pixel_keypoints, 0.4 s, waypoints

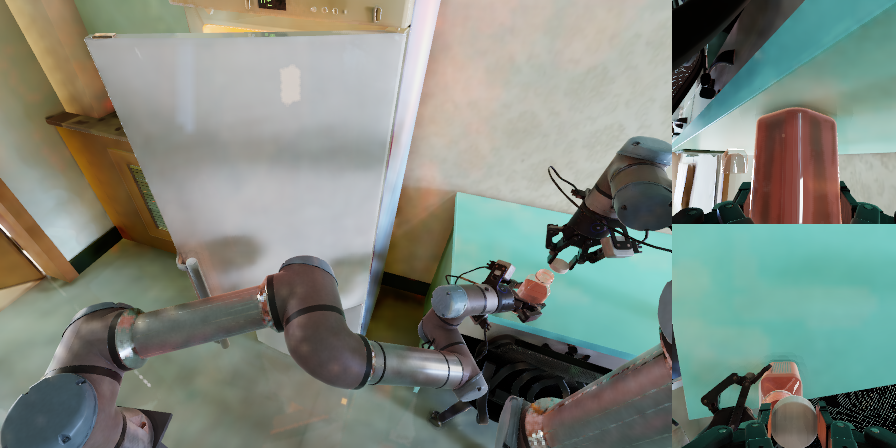R 560 94 773, -4 74 67, 88 34 -33, 39. L 544 199 866, 92 4 39, -27 -65 71, 68. Camera 773, 3 -74 -67

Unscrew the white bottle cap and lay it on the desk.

R795503545759551532768556549 L662610502680584510708630494
